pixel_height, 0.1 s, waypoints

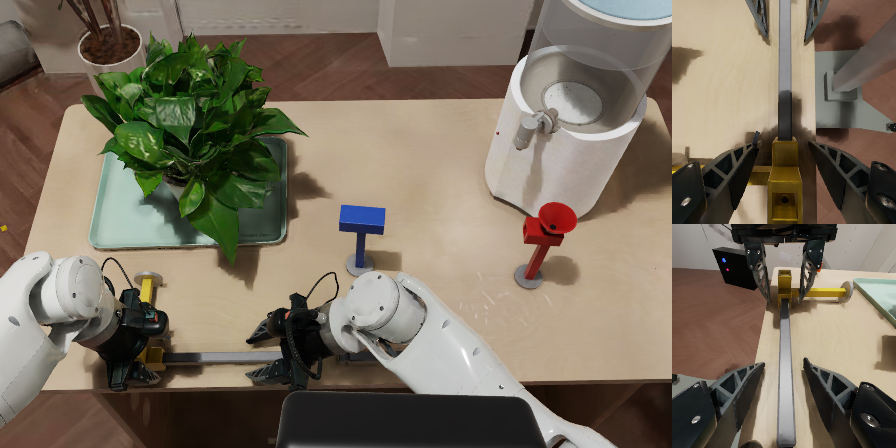R -119 945 391, -77 63 -2, -3 -2 100, 46. L -276 940 389, 26 96 5, 3 4 -100, 56. Camera 965, 0 83 56, 100 0 0

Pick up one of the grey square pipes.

R257357019500500500455 L154358023500499501458
